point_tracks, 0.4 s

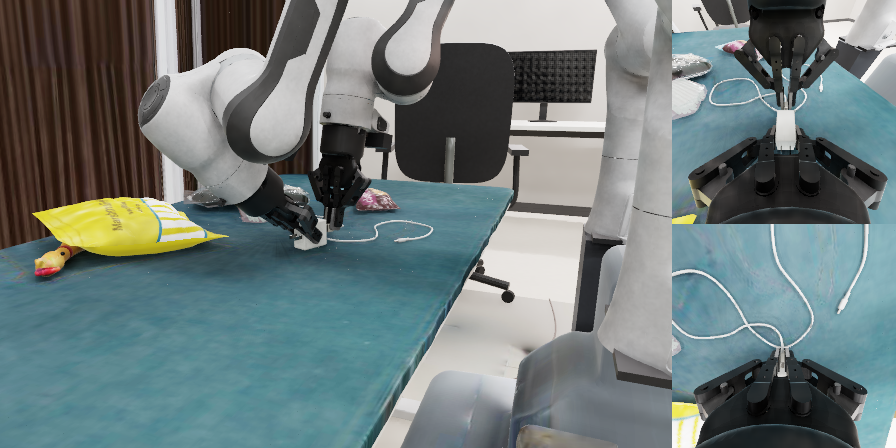R -5 -10 918, -13 99 8, 74 15 -65, 7. L -50 13 875, 53 50 69, 73 15 -67, 25. Camera 244, 0 -97 -23
0: (342.1, 148.2, 0.909)
1: (327.5, 217.1, 0.927)
2: (338.9, 219.3, 0.909)
10: (259.6, 192.3, 0.792)
11: (315.2, 234.2, 0.860)
12: (296.0, 229.7, 0.890)

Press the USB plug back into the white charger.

0: (340.7, 149.2, 0.907)
1: (327.3, 218.3, 0.924)
2: (335.9, 220.1, 0.911)
10: (259.6, 192.3, 0.792)
11: (309.8, 232.9, 0.868)
12: (301.1, 230.9, 0.882)
